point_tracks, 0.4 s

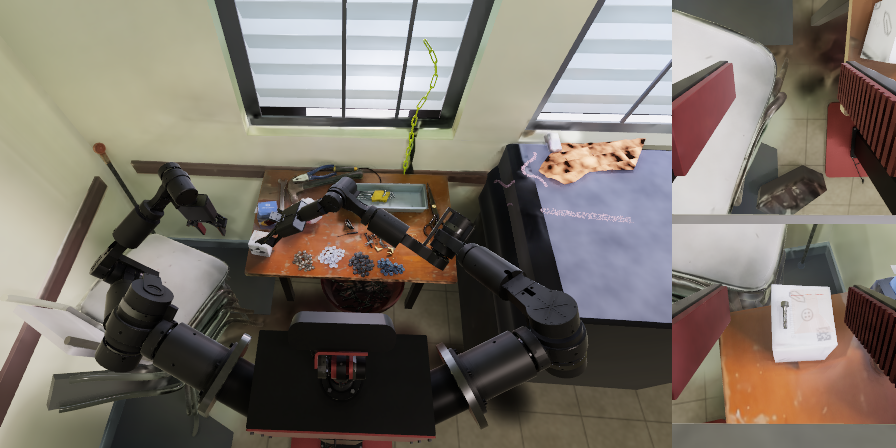R -246 29 1283, -66 25 71, 24 -83 51, 68. L -419 26 1285, 2 44 90, 100 5 -5, 61. Camera 1271, -1 -52 -85
0: (283.7, 223.7, 1.197)
1: (259.6, 243.4, 1.260)
2: (268.3, 221.8, 1.305)
10: (201.8, 215.4, 1.177)
11: (225.4, 232.1, 1.283)
12: (202.1, 230.9, 1.287)

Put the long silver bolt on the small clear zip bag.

done
